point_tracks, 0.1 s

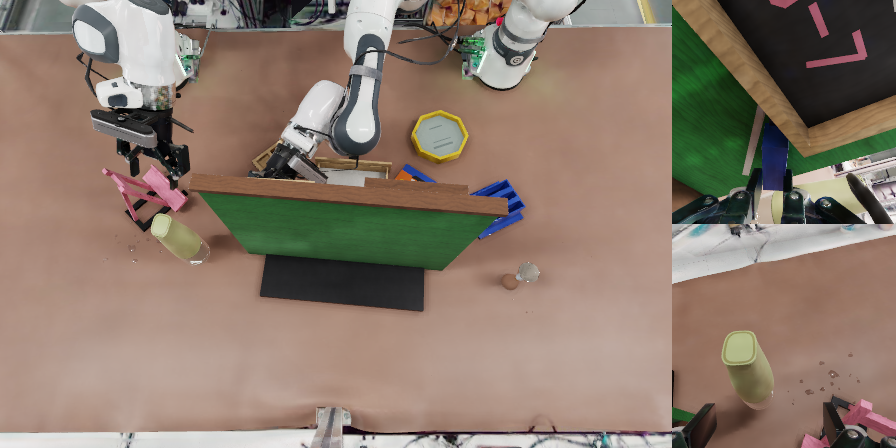R -390 -92 858, -22 79 58, -94 -32 7, 85. L -193 -24 924, -53 85 -1, -51 -33 -79, 18. Camera 1042, -2 -34 -94
0: (151.8, 129.8, 0.788)
1: (176.8, 188.9, 0.854)
2: (132.3, 173.7, 0.862)
10: (280.1, 169.9, 0.926)
11: (246.8, 210.8, 0.909)
12: (258.0, 216.6, 0.939)

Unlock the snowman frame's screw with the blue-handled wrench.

0: (151.8, 129.8, 0.788)
1: (176.9, 188.9, 0.854)
2: (132.3, 173.7, 0.862)
10: (281.0, 169.1, 0.926)
11: (252.2, 212.4, 0.922)
12: (258.7, 215.4, 0.937)
